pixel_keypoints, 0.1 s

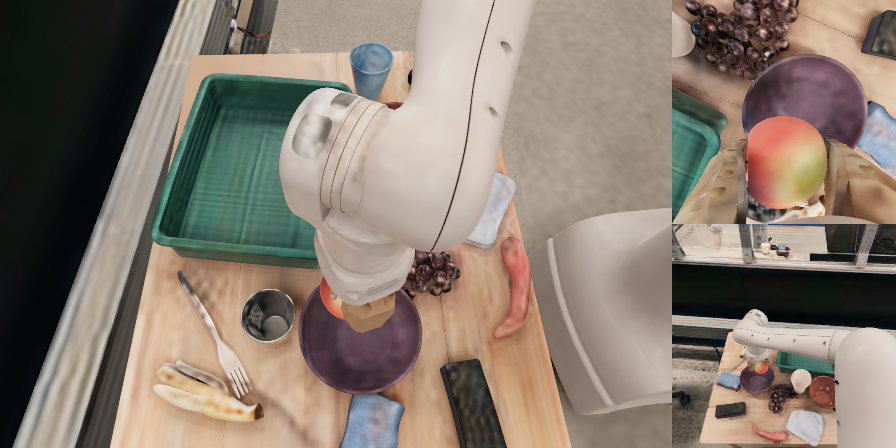R 19 84 522, 1 46 89, 38 82 -43, 61. Camera 623, 0 -46 -89

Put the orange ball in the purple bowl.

R535589487514602485542679495
